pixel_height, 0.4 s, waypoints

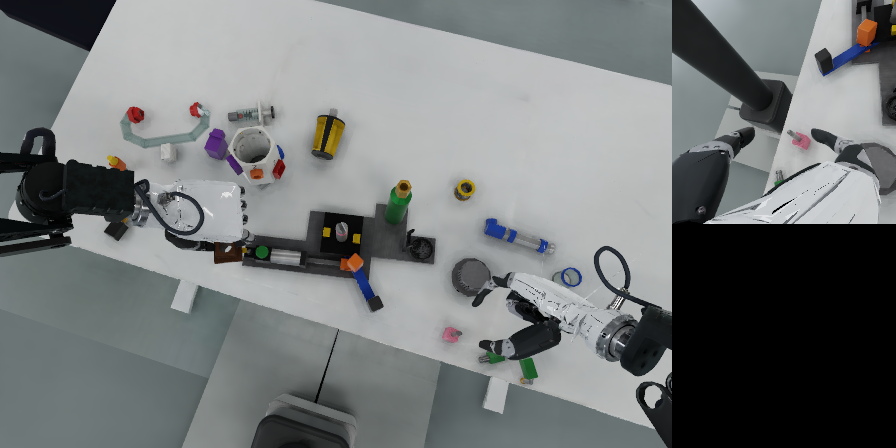R 182 631 43, -68 69 -25, -1 34 94, 50, tips 0 94 197, -1 172 206, -11 117 143, -31 122 144, -48 129 144. L -176 659 154, 0 97 -24, 99 3 13, 29, tips 26 102 198, 28 161 207, 31 119 145, 50 121 142, 66 128 140. Camera 760, -2 96 27, 100 2 0

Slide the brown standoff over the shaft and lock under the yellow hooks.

R481322129500500500505t500500500i500500500 L332218157502462500471t500500500r500500500
